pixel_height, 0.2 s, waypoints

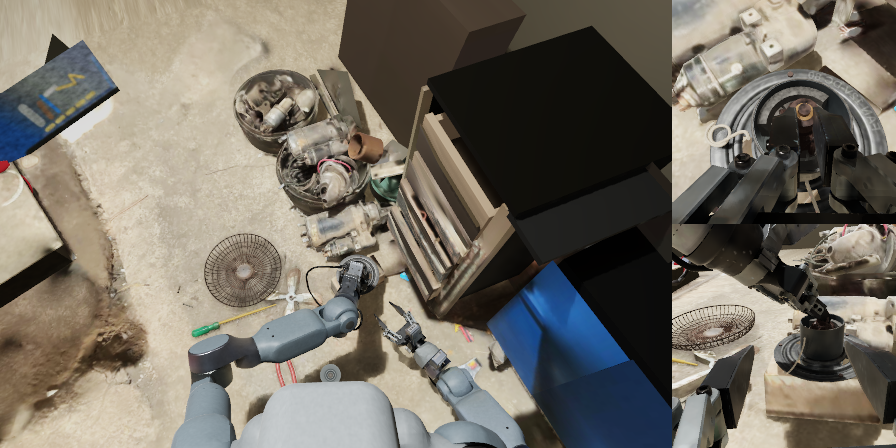R 123 1310 344, -63 13 76, 77 1 64, 62. L 50 1358 500, 20 68 71, 96 -1 -26, 10. Camera 1521, -2 90 44, 100 2 0

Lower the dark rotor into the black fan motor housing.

R384310211500500500501 L358269162500499501521
